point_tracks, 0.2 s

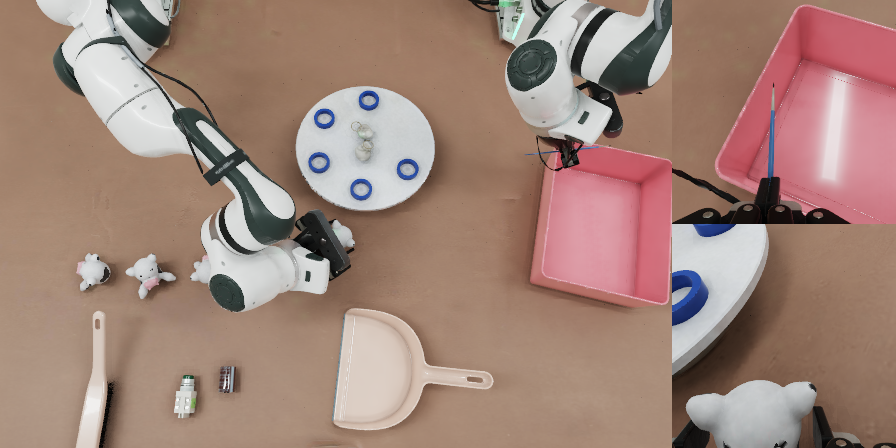R 11 28 1066, 54 -24 81, 51 85 -10, 71. L 461 -148 974, 54 21 82, 13 94 -33, 4. Camera 1047, -2 -34 -94
0: (308.7, 252.4, 0.969)
1: (330.5, 219.1, 1.071)
2: (351.9, 254.7, 1.062)
10: (557.8, 126.8, 0.877)
11: (569.6, 154.8, 0.971)
12: (566.2, 144.3, 0.978)

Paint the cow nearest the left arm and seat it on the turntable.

0: (309.5, 252.7, 0.969)
1: (336.0, 227.5, 1.068)
2: (347.6, 246.9, 1.064)
10: (538.1, 97.6, 0.859)
11: (545.5, 142.6, 0.947)
12: (548.1, 134.2, 0.953)
